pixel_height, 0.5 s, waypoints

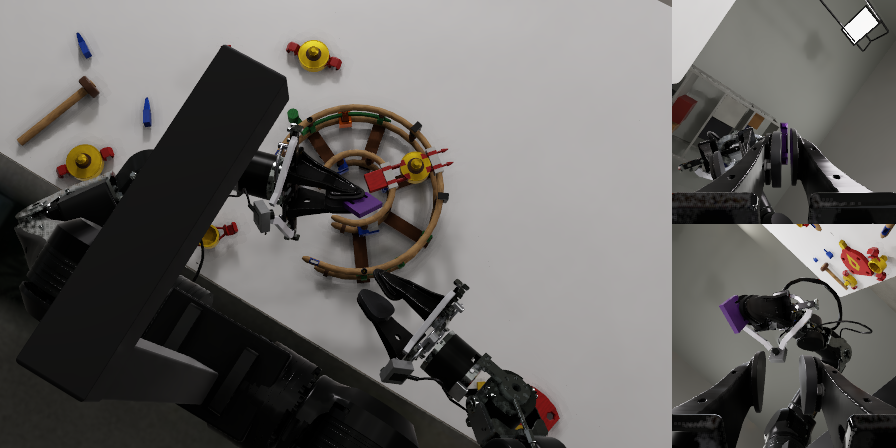R 46 940 124, -72 9 69, -47 67 -57, 30. L 22 935 232, 95 -15 -26, 5 -76 64, 7. Camera 1193, 0 98 21, 100 0 0

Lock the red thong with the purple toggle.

R406242292505482448499 L354198258500500500493
